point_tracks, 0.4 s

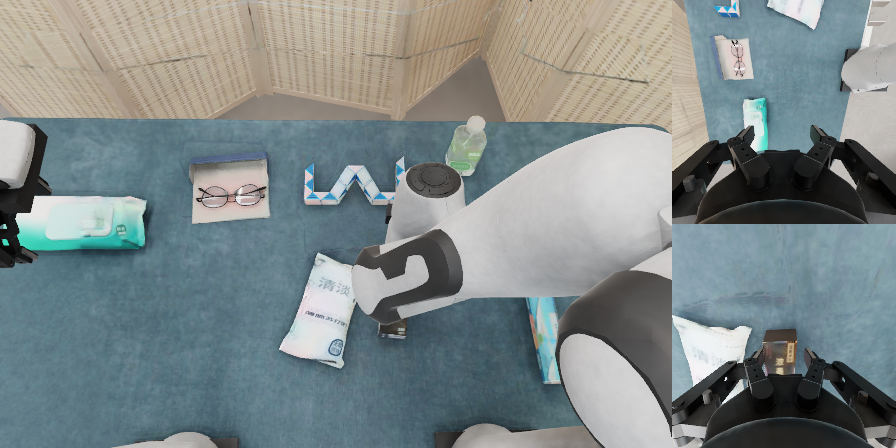R 118 119 893, -2 54 84, 99 11 -5, 62. L -388 -1 630, 0 38 92, 3 92 -38, 85. Camera 903, 0 -39 -92
0: (409.9, 257.6, 0.791)
1: (378.2, 286.4, 0.895)
2: (422.9, 291.7, 0.890)
10: (-28.3, 180.1, 0.519)
11: (26.9, 262.0, 0.610)
12: (43.5, 186.9, 0.650)

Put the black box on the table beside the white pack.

0: (422.8, 230.9, 0.716)
1: (385.7, 265.7, 0.819)
2: (435.8, 271.7, 0.815)
10: (-28.3, 180.0, 0.519)
11: (26.9, 262.0, 0.610)
12: (43.5, 186.9, 0.650)
